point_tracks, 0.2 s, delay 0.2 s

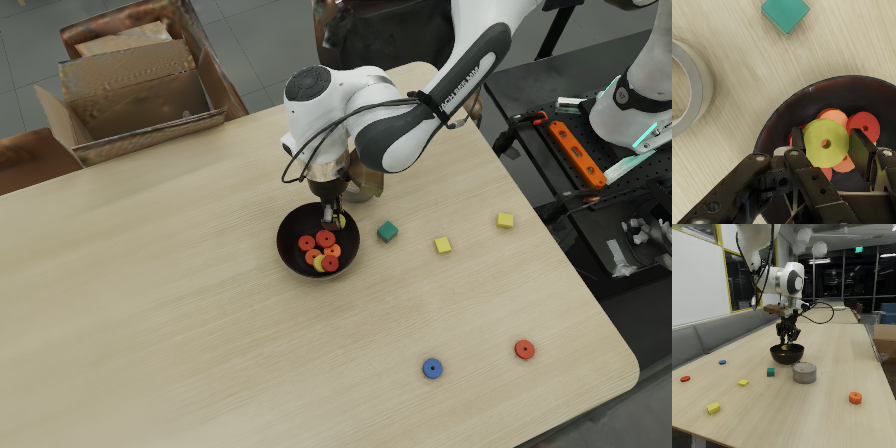R 2 -11 969, 13 55 83, -7 84 -54, 35. Camera 958, -1 -46 -89
0: (328.1, 181.5, 0.870)
1: (337.8, 207.4, 0.984)
2: (335.8, 230.3, 0.954)

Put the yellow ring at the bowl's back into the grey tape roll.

0: (348.3, 147.6, 0.891)
1: (352.5, 181.7, 0.998)
2: (350.7, 189.6, 0.988)
